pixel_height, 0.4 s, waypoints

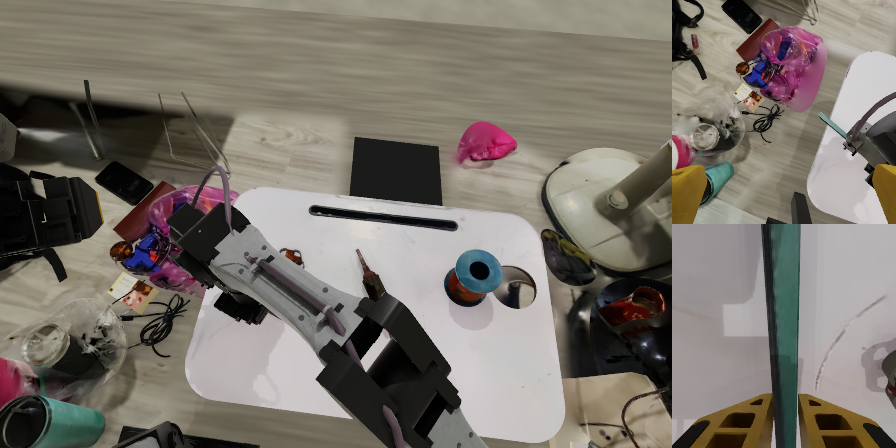R -121 664 171, 7 100 -6, 49 2 87, 12. L -321 384 190, -9 89 45, 98 -1 21, 94. Camera 696, 0 90 43, 100 0 0

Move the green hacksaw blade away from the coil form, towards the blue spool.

R309253136505492507488 L035221312
